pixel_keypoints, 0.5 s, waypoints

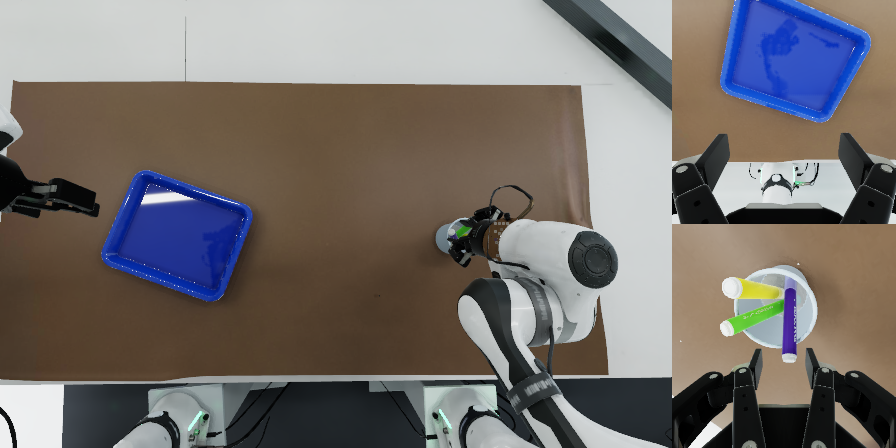R 282 19 738, -10 -7 99, -58 82 0, 47. L -418 -19 501, -2 24 97, 100 0 2, 87. Camera 870, 3 -10 -99

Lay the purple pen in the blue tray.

R643522534623498529608529529
